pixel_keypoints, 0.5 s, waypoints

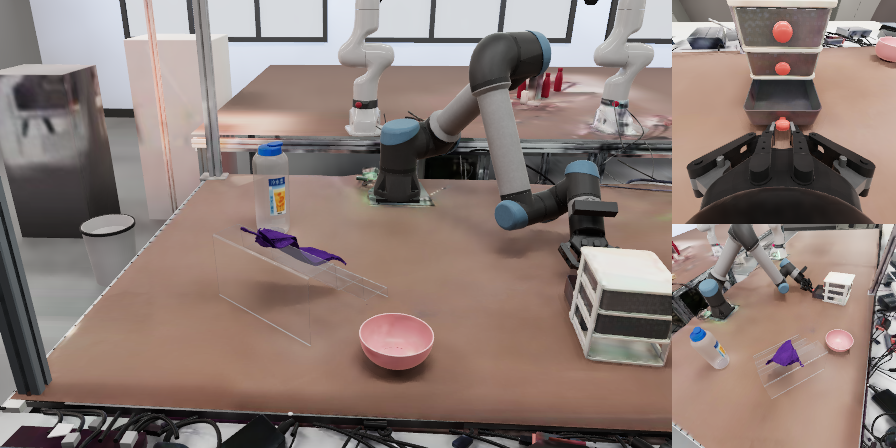R 569 122 1230, -14 87 -47, -99 -7 16, 19. Camera 632, 0 -92 -40

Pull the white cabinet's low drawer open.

R747506514765576514737573516
